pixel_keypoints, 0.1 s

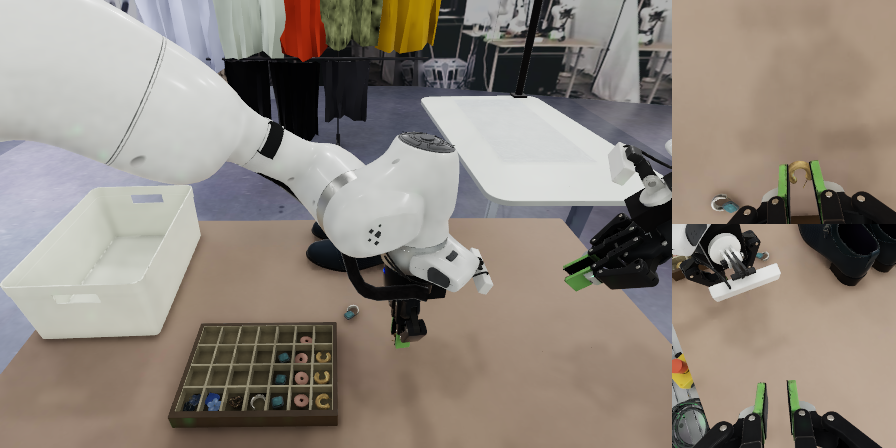R 345 72 543, -53 55 65, 38 -53 76, 22. L 109 185 641, 1 83 56, 12 56 -82, 24. Camera 577, 0 -82 -57

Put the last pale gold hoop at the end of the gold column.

R832508500741589504739564497 L565584501560670517557656486
